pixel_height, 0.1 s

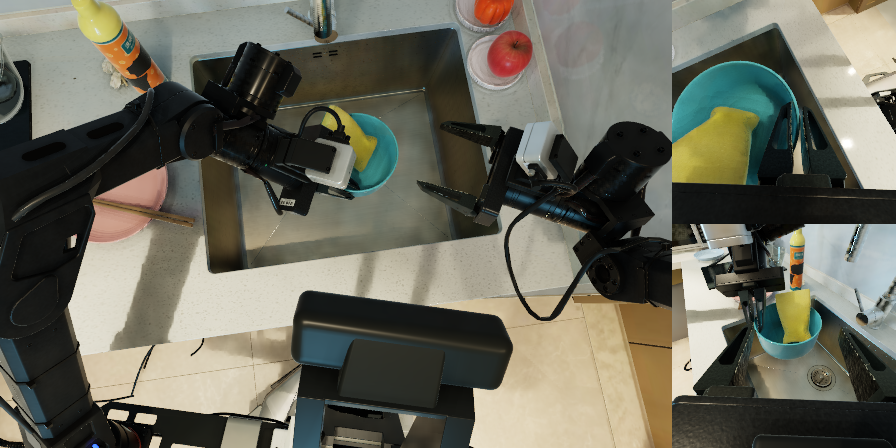R 122 490 170, -92 12 37, 38 5 92, 73. L 14 554 149, 77 61 -19, -30 9 -95, 6. Camera 716, 0 98 18, 100 0 0

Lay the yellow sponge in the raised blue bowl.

R451162230499500499502 L321186162500487500494
